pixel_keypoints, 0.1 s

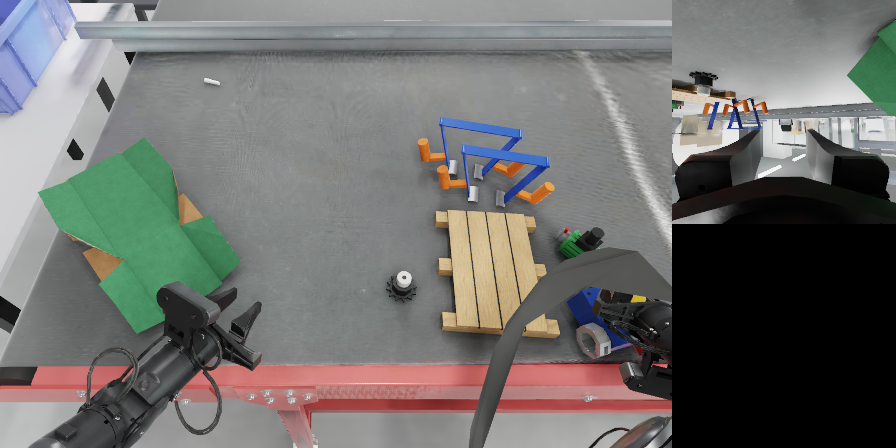R 470 122 697, 14 -27 95, 97 22 -8, 42. L -144 123 668, 47 -44 76, -86 -42 29, 40. Camera 746, -1 -57 -82

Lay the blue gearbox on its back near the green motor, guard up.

R835673519789609510802614514 L350697500391604501424634499
